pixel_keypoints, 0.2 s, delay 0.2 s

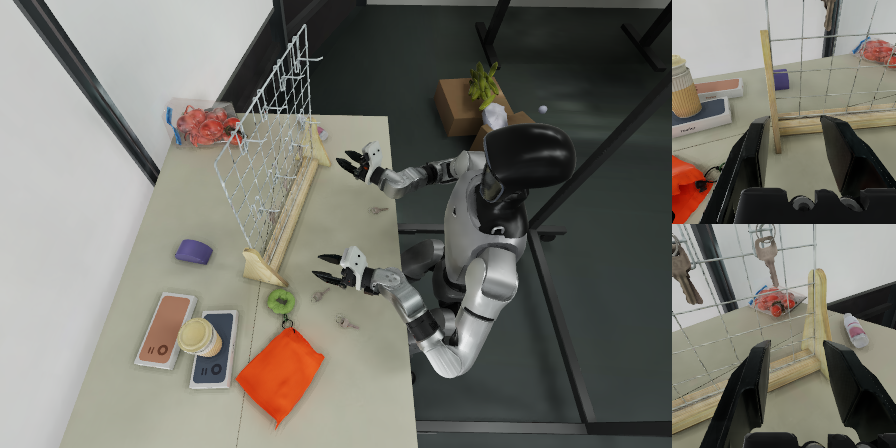R 22 -191 955, -80 -52 31, 60 -60 53, 36. L -39 95 796, -94 -22 26, 33 -78 54, 37. Camera 885, 0 -52 -85

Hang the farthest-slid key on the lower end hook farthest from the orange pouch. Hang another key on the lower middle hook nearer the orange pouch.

R552420543519405593535396585 L550633476514606535503639535
